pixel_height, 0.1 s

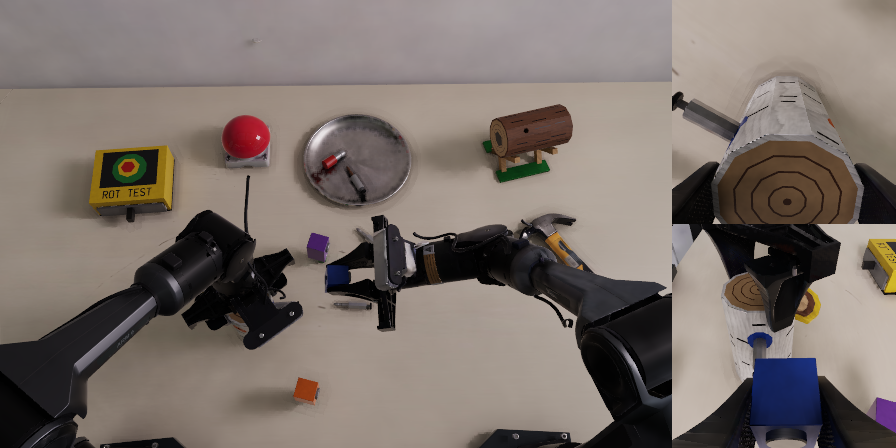R -2 732 258, -91 41 -1, -3 -4 100, 28. L -133 761 230, 0 100 1, -83 0 -57, 70. Camera 876, 0 90 43, 100 0 0

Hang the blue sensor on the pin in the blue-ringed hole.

R339294121495494501489 L251303115500501499480
